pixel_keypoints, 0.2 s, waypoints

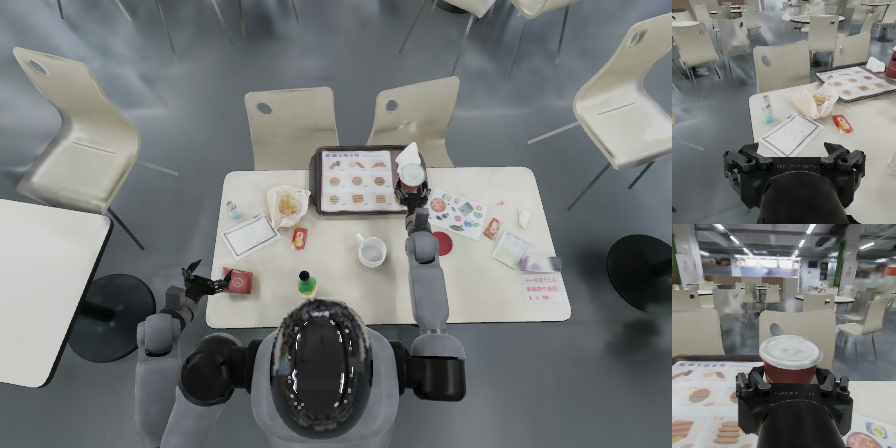R 262 -160 1404, 1 -79 61, 100 2 0, 77. L -364 123 1223, 22 -51 83, 96 28 -9, 102. Camera 1363, 1 -36 -93

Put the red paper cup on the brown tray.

R577473507560434506585434507
